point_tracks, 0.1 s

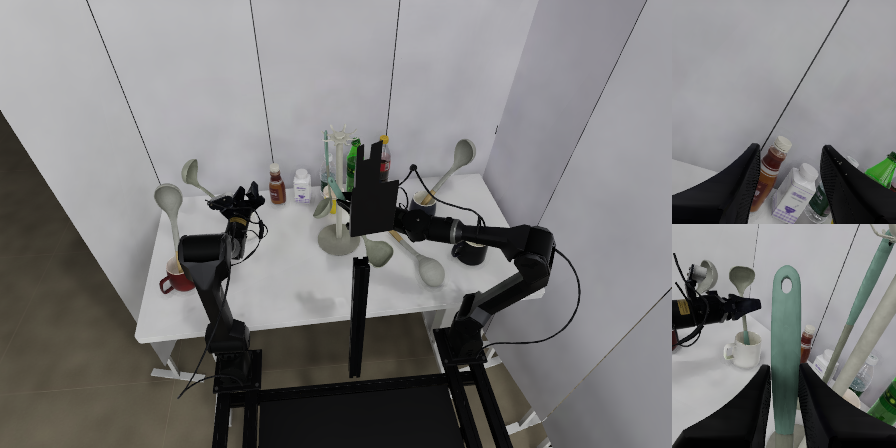R 20 -64 1095, -77 -32 55, 58 -72 39, 19. L -263 -106 1249, 7 -79 61, 87 -25 -43, 43. Camera 1044, 0 -70 -71
0: (381.8, 213.3, 1.029)
1: (339.5, 204.6, 1.088)
2: (347.9, 194.2, 1.103)
10: (239.0, 219.8, 1.175)
11: (256.0, 185.2, 1.235)
12: (239.5, 191.4, 1.262)

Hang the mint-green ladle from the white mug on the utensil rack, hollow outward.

0: (392.0, 199.7, 0.990)
1: (356.8, 177.0, 1.056)
2: (363.0, 173.6, 1.063)
10: (233.0, 227.5, 1.202)
11: (238.3, 194.4, 1.276)
12: (222.9, 205.7, 1.292)
